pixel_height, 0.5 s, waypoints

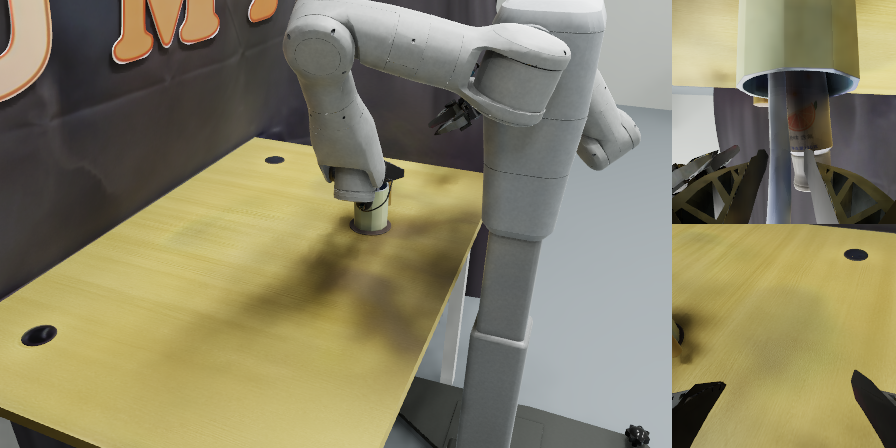R 262 533 1506, -81 58 -3, 0 6 100, 82. L 90 540 1249, 21 35 91, -98 1 22, 27. Camera 696, 0 48 88, 100 0 0

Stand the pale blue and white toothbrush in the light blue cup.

L374159197500501500501
